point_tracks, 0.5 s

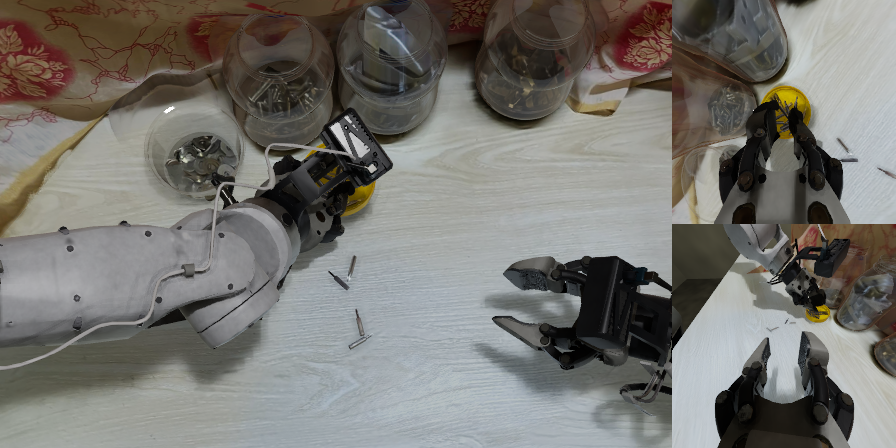R 157 68 922, -94 -18 30, 27 -92 27, 40. L -1 -47 1058, 43 -38 82, 60 80 5, 13. Camera 1036, 0 -29 -96
0: (643.1, 325.7, 0.886)
1: (500.7, 329.3, 0.914)
2: (515.0, 267.6, 0.930)
10: (280.6, 222.6, 0.960)
11: (344.8, 192.1, 1.059)
12: (325.6, 166.6, 1.057)

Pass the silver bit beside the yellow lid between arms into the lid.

0: (643.1, 325.7, 0.886)
1: (500.5, 329.6, 0.914)
2: (515.0, 267.2, 0.931)
10: (224.4, 244.8, 0.882)
11: (303.0, 211.8, 0.980)
12: (277.4, 177.8, 0.978)
